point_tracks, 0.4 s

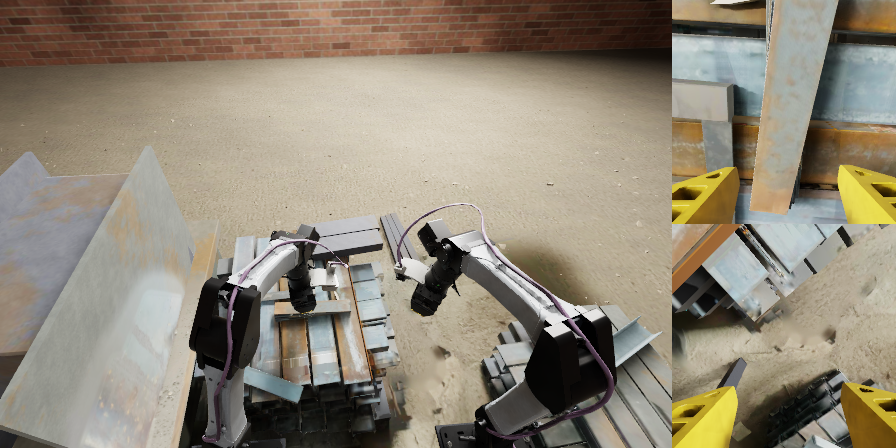R 224 191 793, -14 61 78, 49 -64 59, 59. L -88 210 873, 7 67 73, 23 71 -67, 55. Camera 858, -1 -70 -71
0: (441.8, 275.7, 0.699)
1: (417.5, 310.0, 0.770)
2: (427.5, 286.1, 0.816)
10: (298.1, 274.3, 0.785)
11: (307.2, 309.3, 0.848)
12: (302.9, 286.6, 0.898)

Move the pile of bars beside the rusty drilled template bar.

0: (445.5, 276.8, 0.688)
1: (419.6, 312.3, 0.755)
2: (428.8, 288.1, 0.804)
10: (305.5, 273.6, 0.793)
11: (310.3, 309.8, 0.853)
12: (308.9, 287.2, 0.904)
